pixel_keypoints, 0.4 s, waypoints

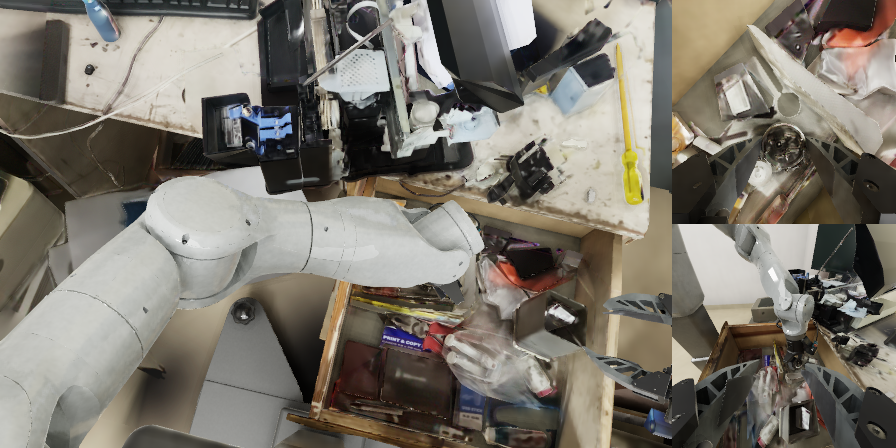R 317 127 644, -79 -22 57, 44 -86 28, 55. L 167 82 955, 15 22 96, 51 82 -27, 48. Camera 786, 0 -31 -95

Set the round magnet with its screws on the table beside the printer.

R875717500756708499777615501 L598549478606588482587544480
